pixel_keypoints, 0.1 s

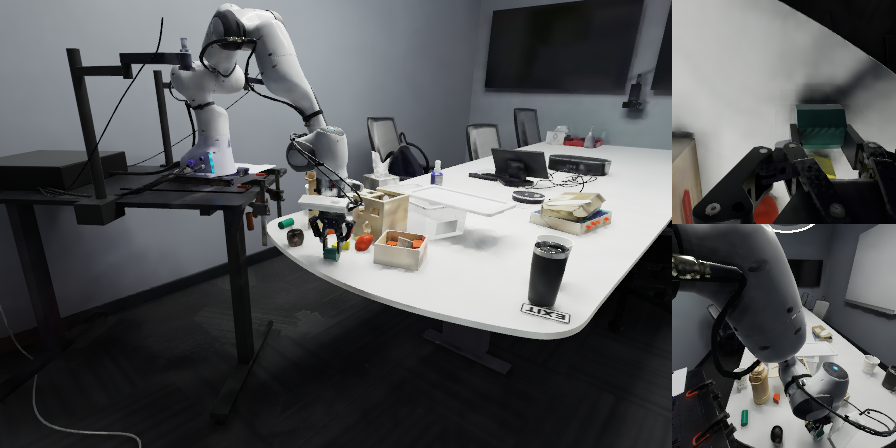R -11 72 1190, 0 94 33, -94 -12 33, 40. Camera 490, 0 -95 -32

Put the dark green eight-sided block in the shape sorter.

R494465502498523507492522496
